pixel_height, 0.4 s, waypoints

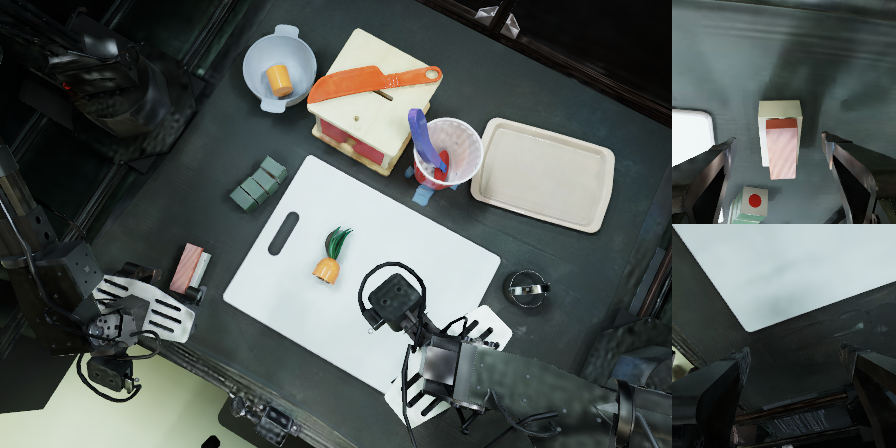R 132 580 -92, 9 99 -11, 77 0 64, 68. L -243 665 15, 9 97 22, -94 1 35, 66. Camera 705, 0 99 16, 100 0 0

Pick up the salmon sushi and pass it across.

R440365125500500500501 L185281016501500500499
